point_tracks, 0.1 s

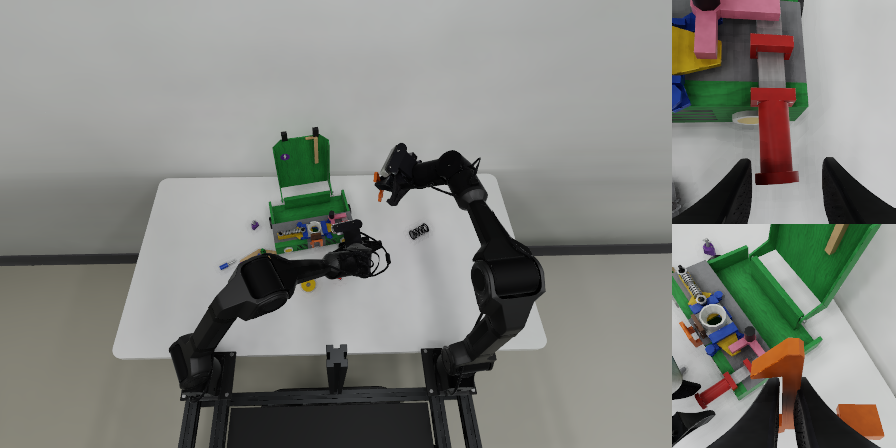R 115 -106 895, -61 4 79, 41 -84 36, 7. L 53 62 1031, 0 -11 99, 97 -22 -2, 35. Camera 991, 1 -50 -87
0: (418.8, 175.6, 0.800)
1: (379.3, 186.8, 0.890)
2: (383.1, 178.3, 0.900)
10: (356.7, 253.0, 0.912)
11: (363.3, 243.0, 1.031)
12: (344.9, 247.2, 1.032)

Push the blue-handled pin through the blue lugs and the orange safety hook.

0: (418.8, 175.6, 0.800)
1: (379.8, 185.7, 0.891)
2: (382.6, 179.4, 0.898)
10: (351.6, 253.9, 0.890)
11: (358.3, 245.4, 1.010)
12: (339.5, 249.5, 1.010)
